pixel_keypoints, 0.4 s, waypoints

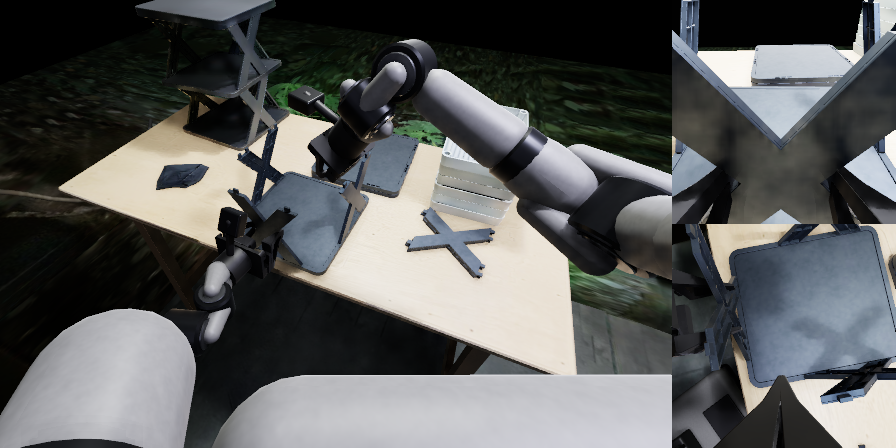R -26 -91 581, -43 36 83, 60 -57 56, 0. L -139 12 675, 44 -56 70, 90 32 -30, 56. Base. Camera 580, 1 -69 -72

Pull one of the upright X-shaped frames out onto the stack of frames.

R519359498482425496490415501 L405597449453536467424523456 B500500500
